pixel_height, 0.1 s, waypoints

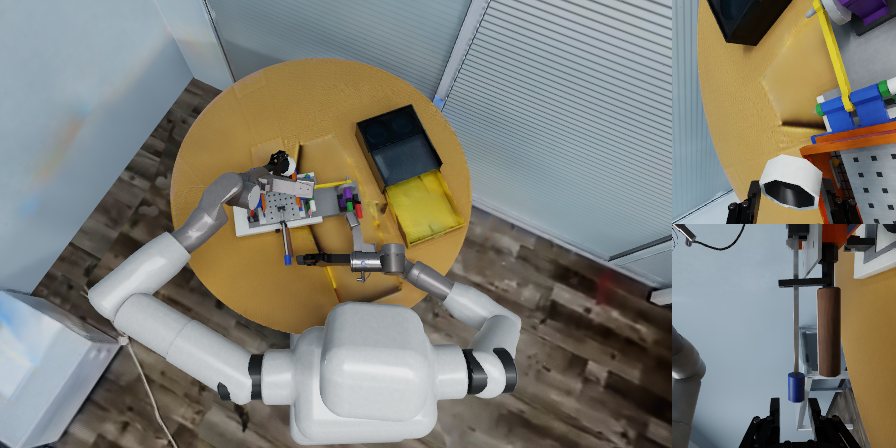R -97 1083 249, -100 0 -1, 0 100 -1, 26. L -151 1031 512, 28 76 59, -14 64 -75, 57. Camera 1227, 0 95 31, 100 0 0

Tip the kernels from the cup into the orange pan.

R301260143500500500499 L285165200492512519460
